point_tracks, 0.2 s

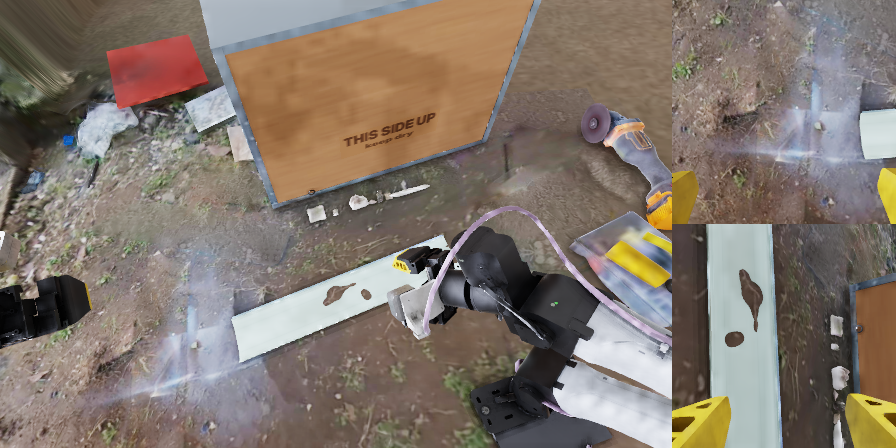R 121 102 590, -63 3 78, -29 -94 -19, 59. L -392 117 438, -6 14 99, 95 -29 10, 92. Camera 708, -9 -56 -82
0: (466.7, 289.4, 0.497)
1: (409.3, 301.3, 0.598)
2: (398.2, 261.0, 0.583)
10: (-62.7, 328.5, 0.319)
11: (83.5, 299.3, 0.443)
12: (-4.4, 326.3, 0.432)

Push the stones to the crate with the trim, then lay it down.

done
